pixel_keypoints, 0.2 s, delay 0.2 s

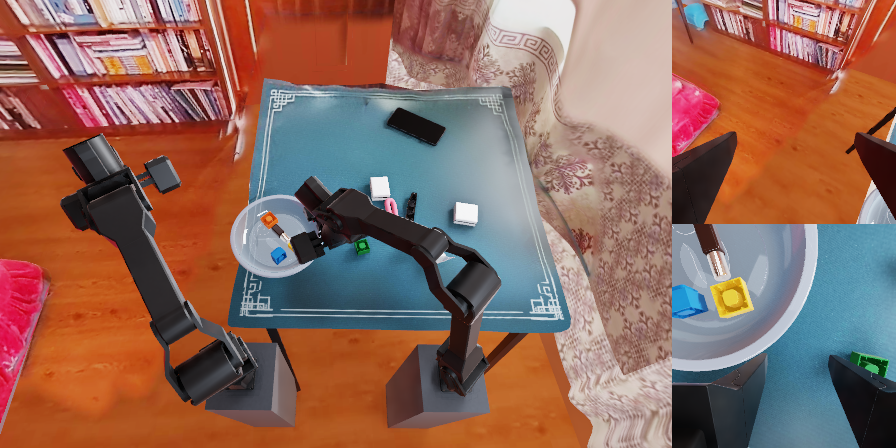R -14 45 947, -13 27 95, 90 -37 23, 47. L -404 -71 770, -44 -23 87, 84 -46 30, 86. Camera 920, 1 -50 -87

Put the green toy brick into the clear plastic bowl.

R534508510514531514538522507 L289460500
